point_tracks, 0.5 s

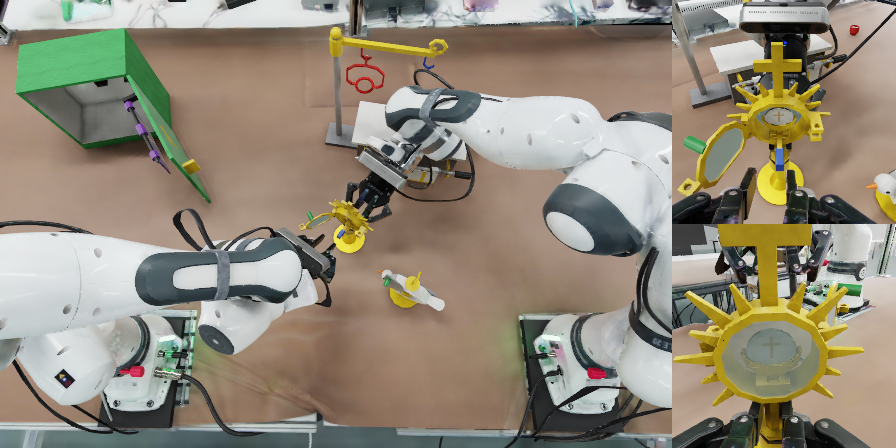R 37 -1 990, -58 80 13, -77 -59 23, 16. L -23 47 910, 48 -40 78, 80 56 -20, 26. Camera 1051, -2 -32 -95
0: (380.1, 183.8, 0.974)
1: (356.9, 228.0, 0.986)
2: (345.4, 219.2, 0.994)
10: (296.1, 271.1, 0.816)
11: (333.9, 250.6, 0.905)
12: (317.8, 239.0, 0.914)

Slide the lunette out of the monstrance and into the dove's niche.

0: (380.8, 182.7, 0.976)
1: (354.8, 224.7, 0.990)
2: (348.5, 219.8, 0.995)
10: (306.3, 266.0, 0.837)
11: (342.2, 246.5, 0.926)
12: (326.3, 235.2, 0.935)
